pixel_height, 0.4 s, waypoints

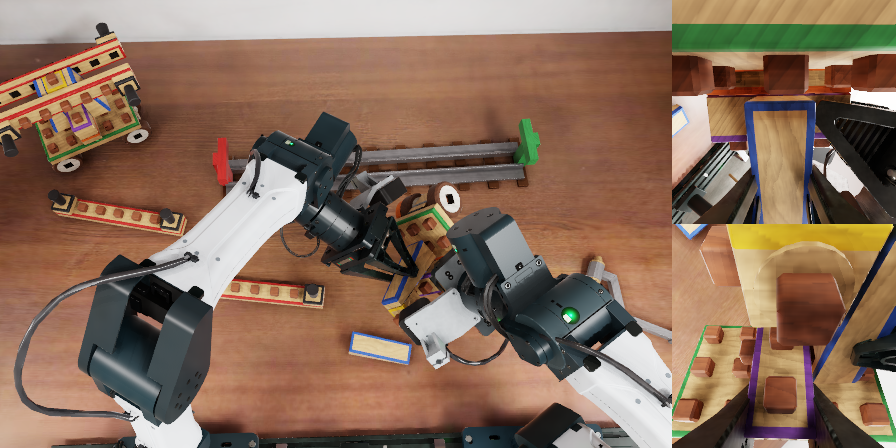R 143 701 194, -21 88 43, -63 -46 62, 31. L 79 700 198, 77 48 -43, 52 -85 -2, 31. Camera 898, -1 94 35, 100 1 0

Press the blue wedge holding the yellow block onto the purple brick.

R439261221508499511469 L406283189496502501470
